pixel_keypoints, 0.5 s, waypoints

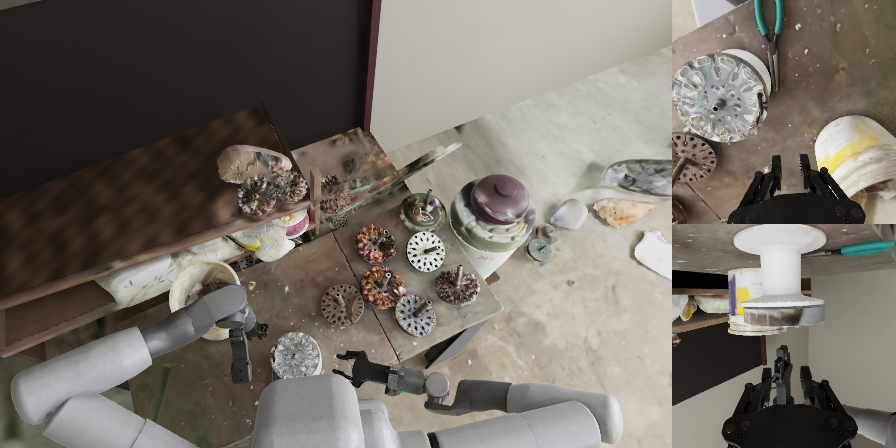R 8 372 1069, -94 -10 34, -26 84 -48, 32. L -212 295 1059, 2 50 87, -100 8 -2, 20. Camera 1276, -1 -50 -87

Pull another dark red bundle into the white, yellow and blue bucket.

R547724500506697498501722502 L427671527425687526443687524
